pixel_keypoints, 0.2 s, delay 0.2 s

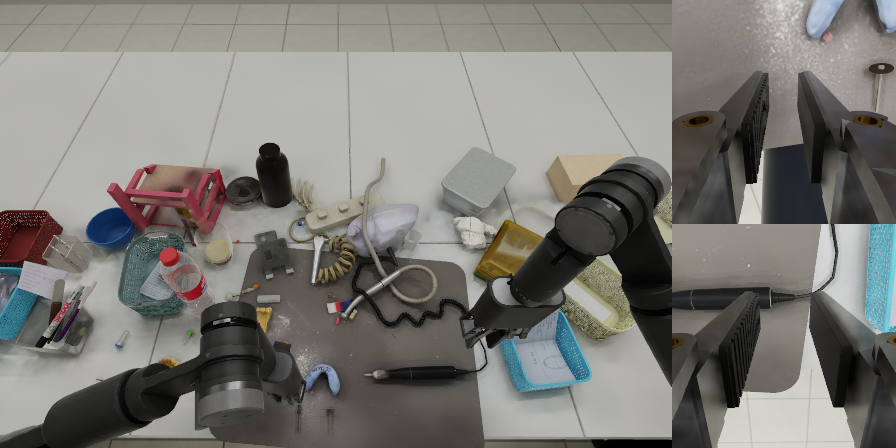R 241 193 627, 1 57 82, 100 -1 -1, 27. L -88 297 653, 6 59 80, 98 13 -17, 16. Camera 771, 0 -57 -82

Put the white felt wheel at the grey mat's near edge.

R669632500627672500659672500 L410624585430681560409652581
